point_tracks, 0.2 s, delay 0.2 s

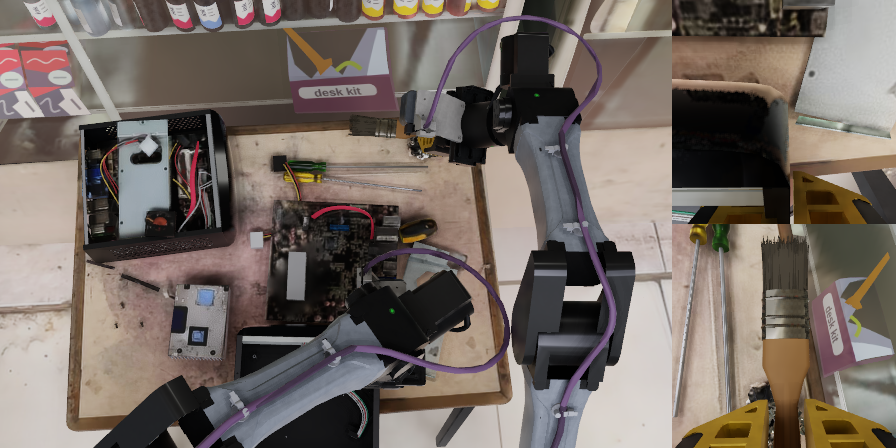R 123 -127 1080, -62 -2 79, 9 -99 4, 13. L 53 179 989, 2 32 95, 100 2 -3, 2. Camera 1053, 0 -33 -95
0: (494.6, 124.0, 0.985)
1: (425.5, 142.9, 1.079)
2: (427.6, 118.8, 1.081)
10: (381.6, 351.3, 0.875)
11: (387.5, 367.1, 0.989)
12: (369.6, 366.7, 0.989)

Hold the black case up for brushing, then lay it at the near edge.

0: (494.6, 124.1, 0.985)
1: (425.9, 138.0, 1.079)
2: (427.2, 123.5, 1.080)
10: (380.5, 353.7, 0.894)
11: (383.0, 370.6, 1.007)
12: (367.3, 370.3, 1.007)
